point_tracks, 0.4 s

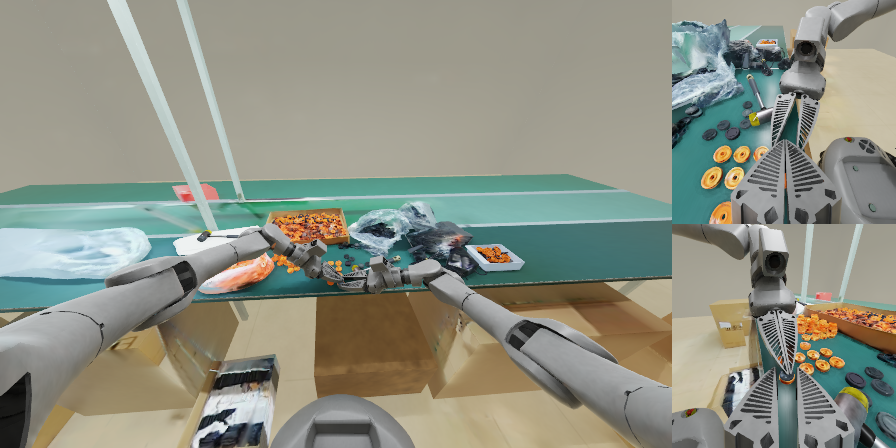R 27 240 776, -88 21 42, 26 -52 81, 34. L 17 228 771, 75 55 38, 3 54 -84, 0. Base. Camera 638, 0 -84 -54
0: (370.6, 279.5, 0.726)
1: (341.1, 287.3, 0.754)
2: (344.1, 277.2, 0.798)
10: (317.3, 266.0, 0.726)
11: (340.3, 281.4, 0.763)
12: (340.1, 277.6, 0.780)
base: (0.000, 0.000, 0.000)

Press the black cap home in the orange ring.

0: (371.1, 278.9, 0.725)
1: (341.6, 286.7, 0.754)
2: (344.6, 276.6, 0.797)
10: (315.5, 264.2, 0.715)
11: (338.8, 280.3, 0.752)
12: (338.6, 276.4, 0.769)
